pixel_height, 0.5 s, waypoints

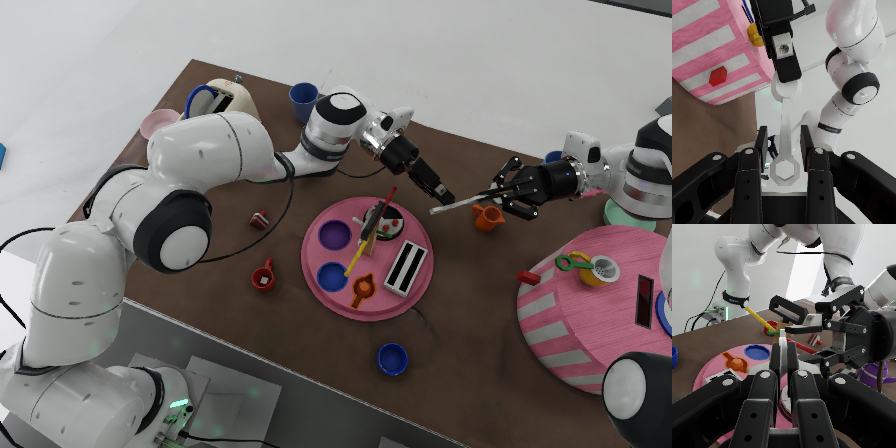R 286 618 357, -98 7 -20, -21 -22 95, 7. L 220 640 363, 64 3 -76, -28 -92 -27, 32. Camera 859, -1 90 43, 100 1 0

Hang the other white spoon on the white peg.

R485196241500500500493 L447200219500499500499
